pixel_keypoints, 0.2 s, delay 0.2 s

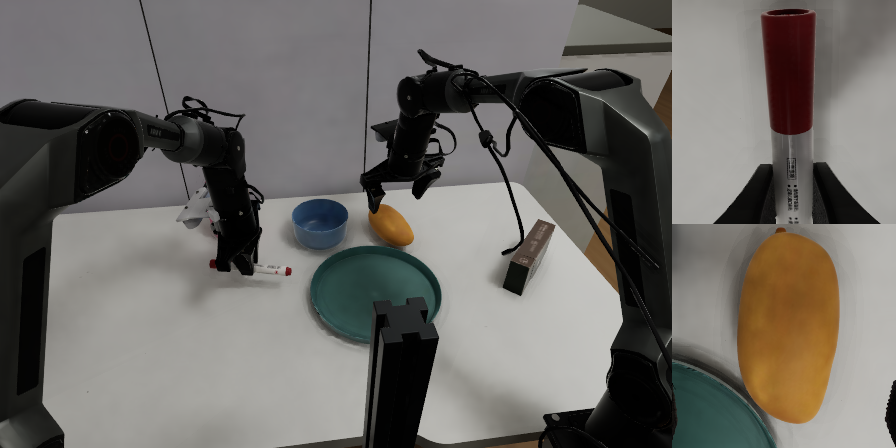R 112 -48 816, -8 66 74, 89 -28 36, 91. L -152 70 747, 8 80 60, 15 -60 79, 15. Camera 563, 0 -79 -61

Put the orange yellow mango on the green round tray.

R570405533531488530582464530 L418484482434564476429576491
